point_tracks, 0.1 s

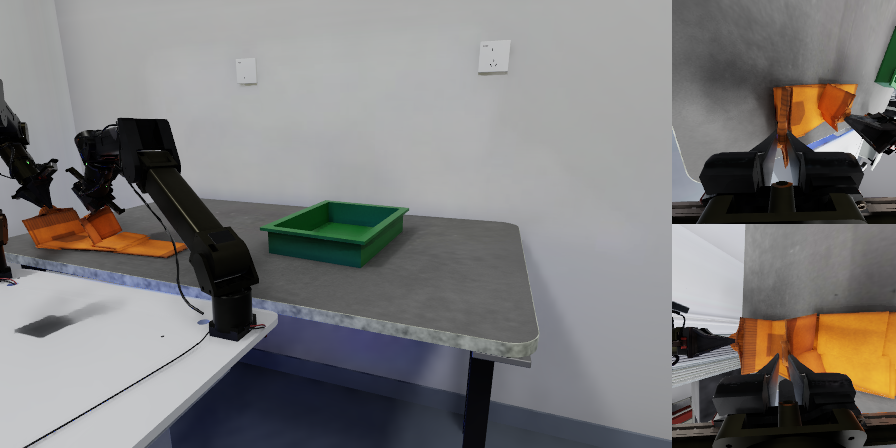R -648 -38 1065, -49 58 64, 76 65 -1, 12. L -811 -49 1128, 51 86 6, 81 -46 -37, 12. Camera 331, 0 -97 -26
0: (96.5, 179.9, 0.988)
1: (87.1, 205.6, 1.065)
2: (96.1, 213.4, 1.065)
10: (23.1, 169.4, 1.121)
11: (50.2, 203.7, 1.123)
12: (44.0, 209.1, 1.134)

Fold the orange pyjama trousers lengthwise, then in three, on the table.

0: (96.6, 180.1, 0.988)
1: (83.8, 202.9, 1.066)
2: (99.4, 216.4, 1.065)
10: (23.0, 169.3, 1.121)
11: (49.0, 204.7, 1.125)
12: (45.0, 208.0, 1.132)
